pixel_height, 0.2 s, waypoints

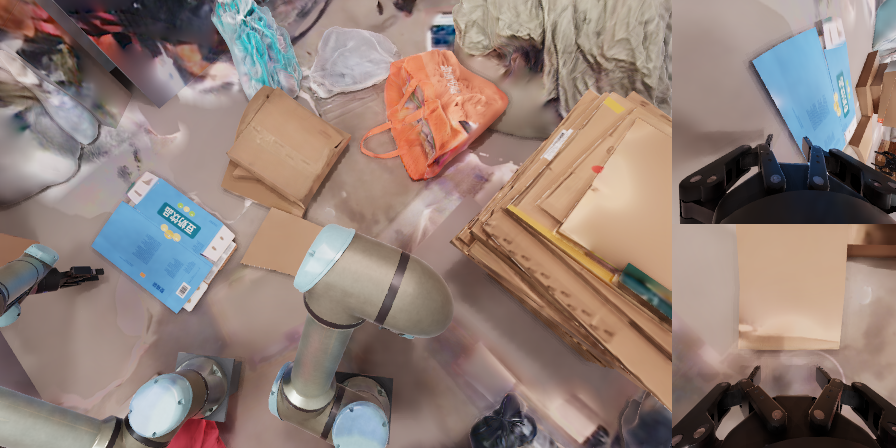R -14 1210 141, -12 99 5, 35 0 94, 87. L -886 1185 125, 55 81 20, 76 -59 28, 50. Camera 1255, -6 97 24, 100 6 0

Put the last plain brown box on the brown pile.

R354269044500500500501 L103272075496497501499
